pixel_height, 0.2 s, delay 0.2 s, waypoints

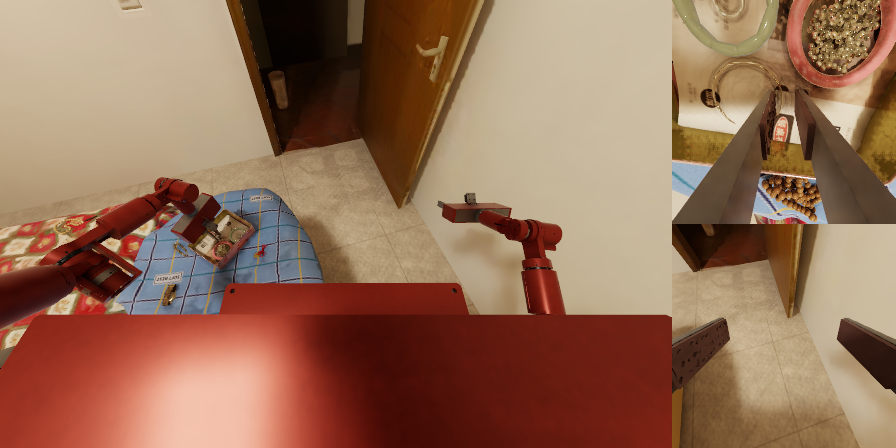R 408 671 494, 0 66 75, 100 0 0, 94. L -492 777 433, -1 100 3, -35 3 -94, 16. Base. Camera 812, -2 85 53, 100 2 0

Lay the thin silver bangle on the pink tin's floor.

R454204140500500500500 L218237021501499500498 B500500500
